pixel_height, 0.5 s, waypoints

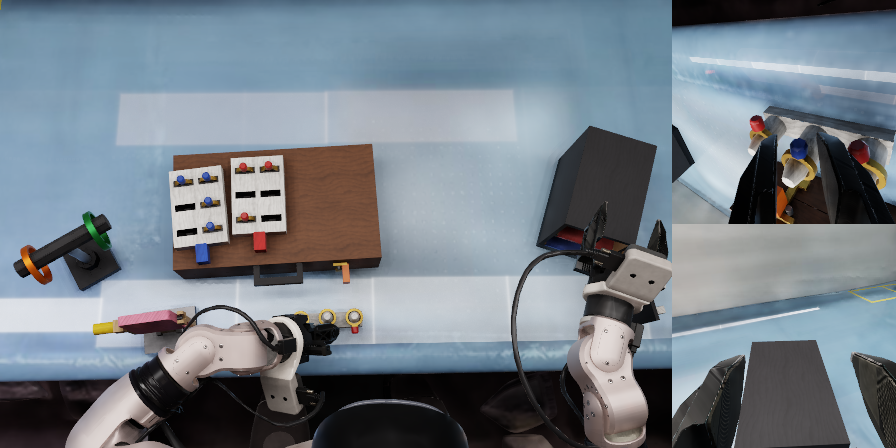R 346 724 205, 36 9 93, 93 -1 -36, 60. L -16 896 92, 52 83 21, -85 51 10, 23. Camera 940, 0 96 27, 100 0 0

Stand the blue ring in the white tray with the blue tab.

R630220215500500500501 L325332041500500500481
